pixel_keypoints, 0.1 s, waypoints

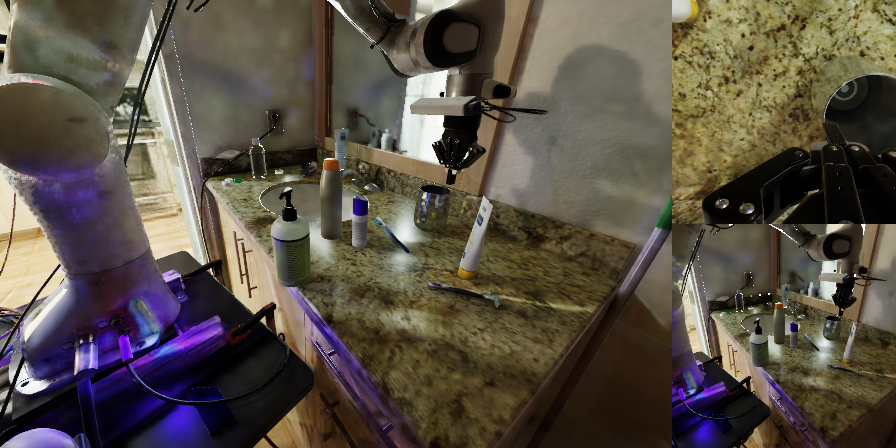R 274 -106 635, 0 91 42, -46 -37 80, 0. Camera 327, 2 -90 -44

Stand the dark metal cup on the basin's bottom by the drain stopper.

R624354502625438474605429525
